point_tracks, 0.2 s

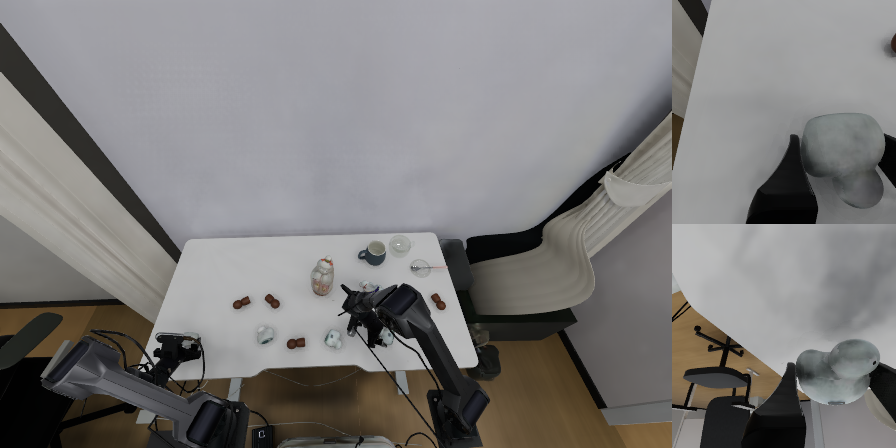R 176 398 970, 54 67 51, 33 -73 61, 62. L -521 412 958, -3 -16 99, 100 7 4, 63. Camera 1057, 1 -63 -78
0: (369.2, 318.7, 0.908)
1: (382.6, 346.6, 0.945)
2: (387.6, 324.3, 0.994)
10: (168.9, 363.4, 0.839)
11: (200.6, 341.4, 0.959)
12: (176.6, 340.0, 0.956)

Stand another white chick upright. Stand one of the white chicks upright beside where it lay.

0: (369.9, 319.5, 0.902)
1: (384.3, 340.5, 0.956)
2: (386.2, 329.1, 0.981)
10: (168.7, 361.9, 0.836)
11: (194.7, 341.4, 0.956)
12: (182.6, 340.4, 0.954)
